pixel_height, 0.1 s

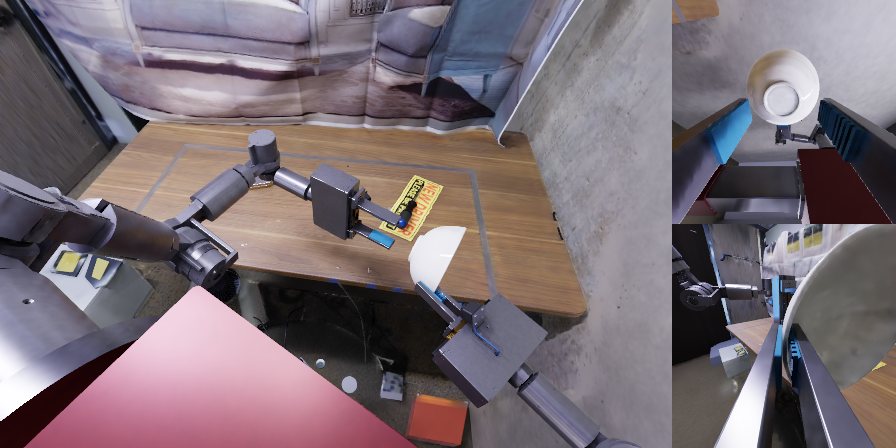R 149 482 250, -62 1 79, 79 1 62, 5. L 99 478 366, 83 0 -56, 0 -100 0, 62. Base. Head 34 52. Camera 744, 0 78 62, 100 0 0

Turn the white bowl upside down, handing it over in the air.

R426288262500500500495 L389231265500500500499 B505501489
